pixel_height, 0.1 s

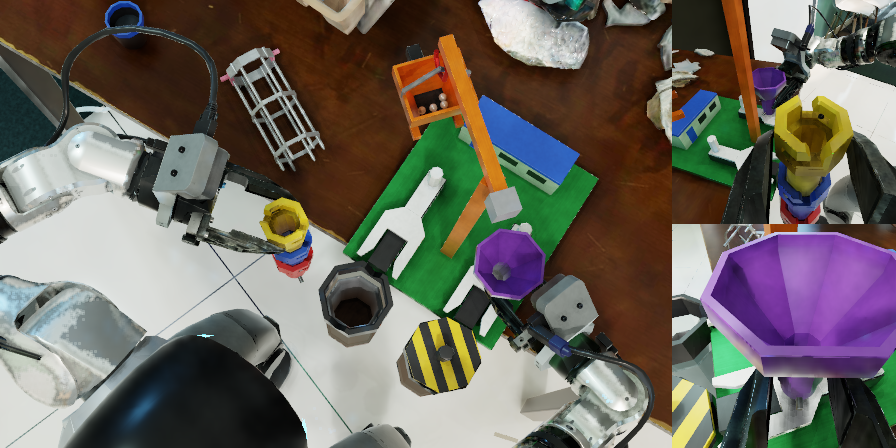R 179 916 164, -57 28 77, 81 2 59, 28. L -50 753 182, 94 18 -29, -29 -3 -96, 40. Camera 987, 0 97 24, 100 0 0

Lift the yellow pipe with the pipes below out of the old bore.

R501276068500500500472 L280224234500500500460
